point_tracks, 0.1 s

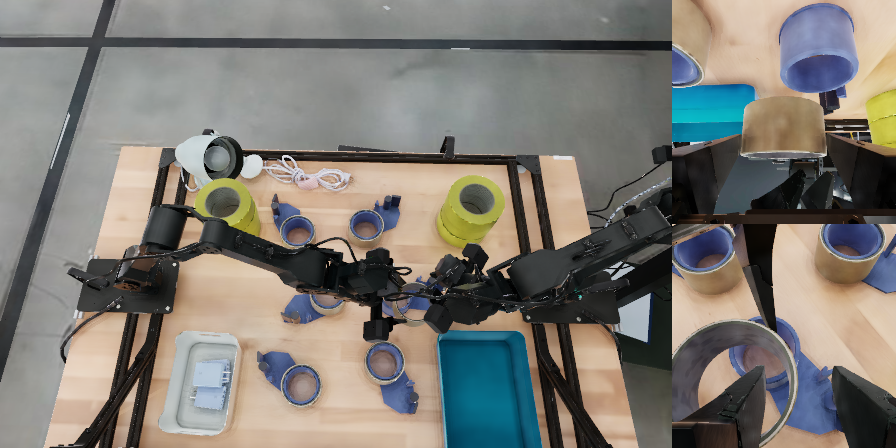R 193 121 926, -53 0 85, 56 -75 35, 36. L 135 162 945, 77 31 56, 6 -91 41, 77. Camera 1040, 0 -42 -91
0: (477.7, 290.8, 0.825)
1: (424.2, 294.5, 0.917)
2: (437.4, 272.6, 0.936)
10: (358.3, 288.6, 0.878)
11: (401.0, 279.4, 0.965)
12: (401.0, 325.1, 0.925)

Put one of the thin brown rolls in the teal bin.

0: (476.5, 293.1, 0.824)
1: (423.1, 295.5, 0.916)
2: (436.8, 273.8, 0.935)
10: (359.8, 290.8, 0.875)
11: (402.4, 290.4, 0.954)
12: (402.6, 317.1, 0.931)
